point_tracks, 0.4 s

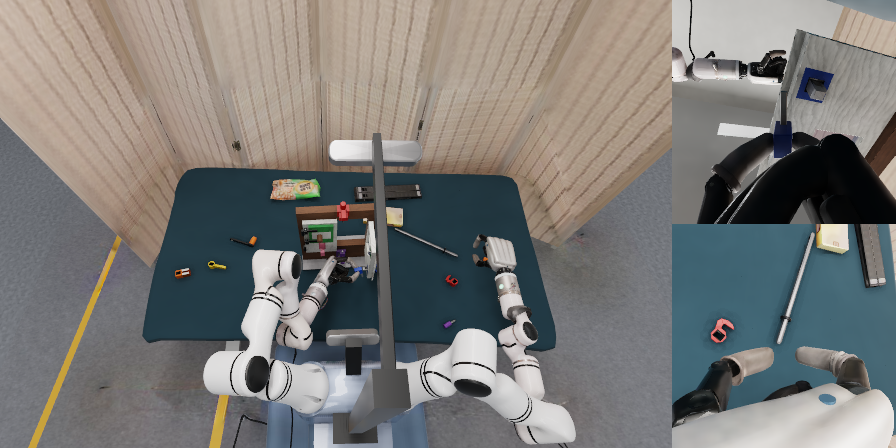R 445 88 1203, -31 6 95, 15 -98 11, 19, tips 14 96 115, 4 118 149, -8 78 94, -25 82 77, -43 76 77. L 68 147 1179, 98 -20 -3, -12 -70 71, 12, tips 17 97 112, 43 109 138, 34 75 79, 51 74 70, 61 80 51. Camera 1255, 0 -51 -86
0: (502.3, 252.0, 1.089)
1: (474.3, 257.6, 1.201)
2: (475.7, 245.5, 1.205)
3: (0.014, 0.096, 0.115)
4: (0.004, 0.118, 0.149)
5: (-0.008, 0.078, 0.094)
6: (-0.025, 0.082, 0.077)
7: (-0.043, 0.076, 0.077)
10: (320.3, 278.4, 1.182)
11: (356.9, 266.9, 1.190)
12: (358.6, 274.8, 1.168)
13: (0.017, 0.097, 0.112)
14: (0.043, 0.109, 0.138)
15: (0.034, 0.075, 0.079)
16: (0.051, 0.074, 0.070)
17: (0.061, 0.080, 0.051)

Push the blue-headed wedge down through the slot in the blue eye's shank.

0: (502.4, 252.0, 1.089)
1: (474.4, 258.3, 1.201)
2: (475.8, 244.9, 1.205)
4: (0.004, 0.117, 0.149)
10: (320.6, 277.7, 1.181)
11: (357.6, 267.6, 1.184)
12: (358.6, 272.7, 1.170)
